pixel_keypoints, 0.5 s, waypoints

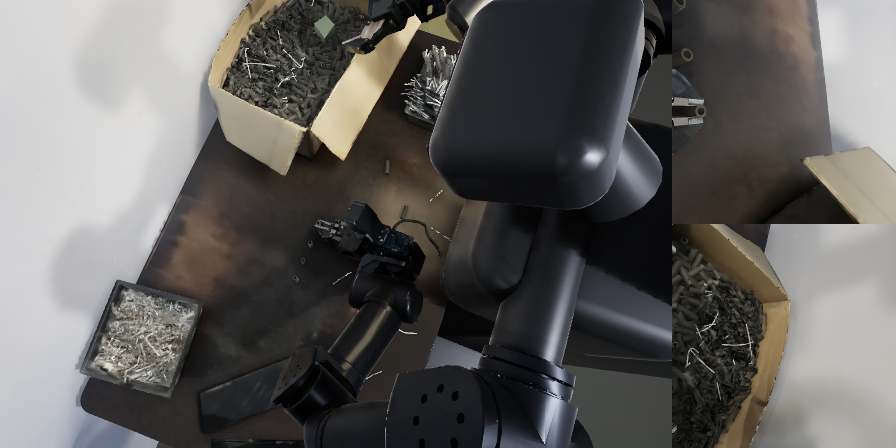R 14 -375 806, -80 5 59, 10 -97 23, 107. L -25 7 947, -78 -23 58, 47 -83 29, 8. Camera 953, 0 -25 -97

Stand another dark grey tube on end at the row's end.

L536526521490500506486512510
